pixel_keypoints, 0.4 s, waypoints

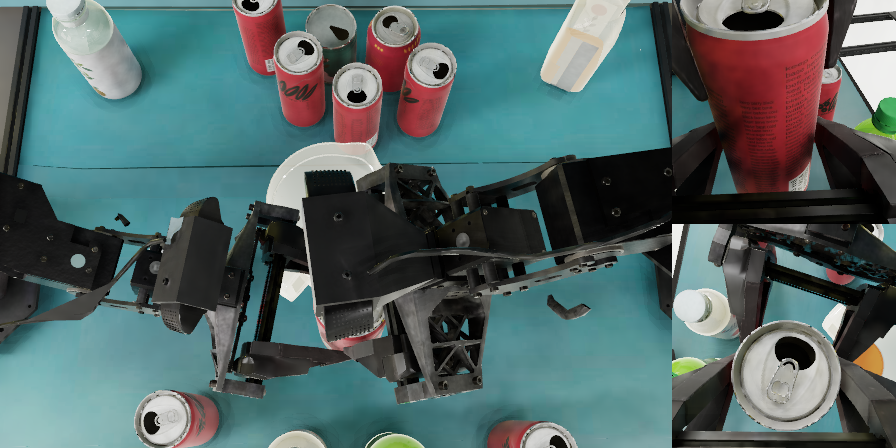R 10 62 498, -56 33 76, -16 -94 28, 55. L 12 76 548, 96 22 16, -17 95 -28, 54. Camera 807, -1 -28 -96

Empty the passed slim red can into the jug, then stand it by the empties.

R624557502522706501503541505 L373593493512695491524581486
